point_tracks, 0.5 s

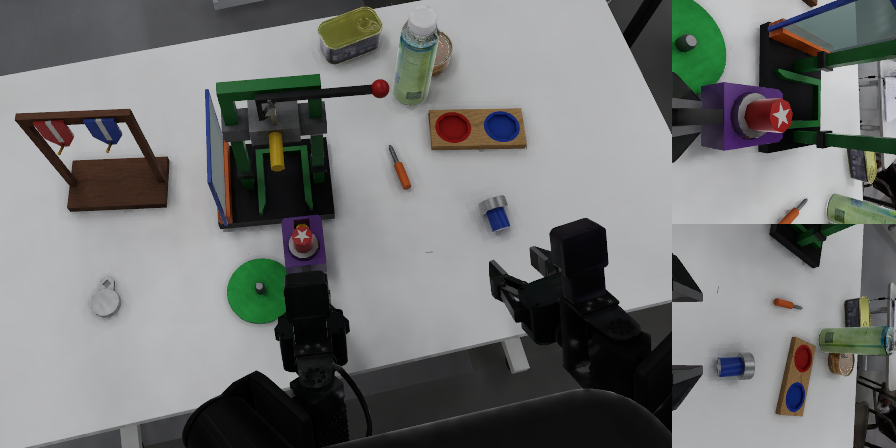R 227 53 830, -25 -41 88, 94 -30 13, 49. L -36 91 886, -9 -52 85, 99 -11 4, 12. Camera 900, 0 -39 -92
0: (569.9, 316.9, 0.725)
1: (491.3, 274.4, 0.826)
2: (541.3, 257.3, 0.835)
10: (314.3, 352.6, 0.784)
11: (320.7, 290.4, 0.887)
12: (296.9, 293.0, 0.886)

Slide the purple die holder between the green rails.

0: (570.0, 317.1, 0.725)
1: (491.0, 274.6, 0.826)
2: (541.7, 257.3, 0.835)
10: (298.4, 344.4, 0.787)
11: (302.2, 283.7, 0.889)
12: (287.4, 285.3, 0.888)
